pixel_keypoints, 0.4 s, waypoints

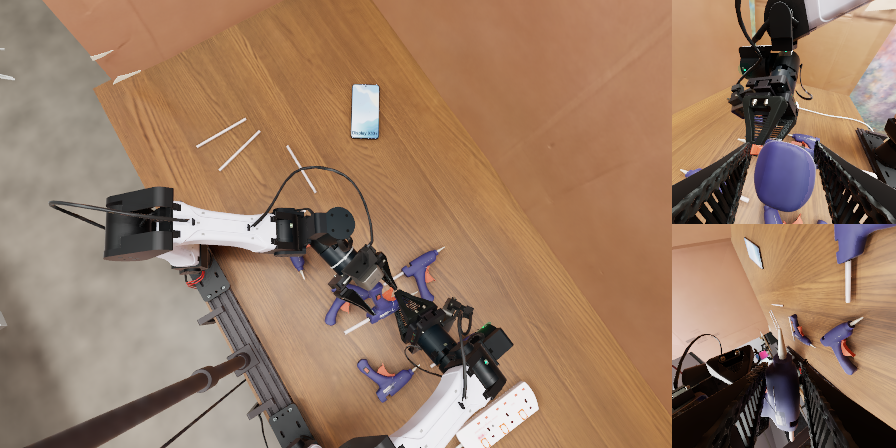R 131 159 824, -55 -60 58, -3 71 71, 30. L 87 143 780, 68 72 9, -67 67 -31, 61. Camera 999, 1 -21 -98

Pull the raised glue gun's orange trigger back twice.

R604683500564611513562619487 L503544499538621507550601490
